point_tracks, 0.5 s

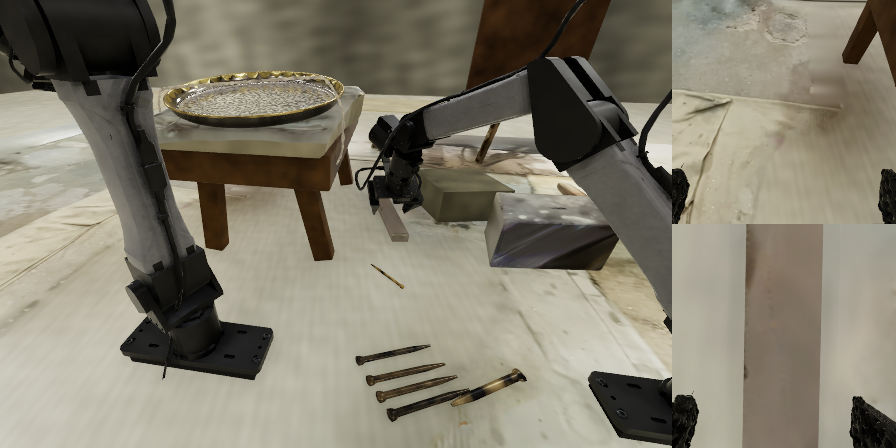R 135 -38 765, -6 56 82, 100 -2 8, 77. L -421 -245 550, 11 7 99, 99 9 -12, 94. Camera 385, 1 -86 -51
0: (400.2, 176.2, 0.666)
1: (370.4, 209.4, 0.761)
2: (408.0, 208.8, 0.769)
10: (32.0, 46.9, 0.431)
11: (133.5, 91.2, 0.543)
12: (77.4, 88.7, 0.557)

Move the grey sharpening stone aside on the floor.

0: (400.0, 185.1, 0.672)
1: (386.3, 217.0, 0.770)
2: (394.0, 216.8, 0.771)
10: (32.0, 46.8, 0.431)
11: (133.5, 91.1, 0.543)
12: (77.4, 88.6, 0.557)
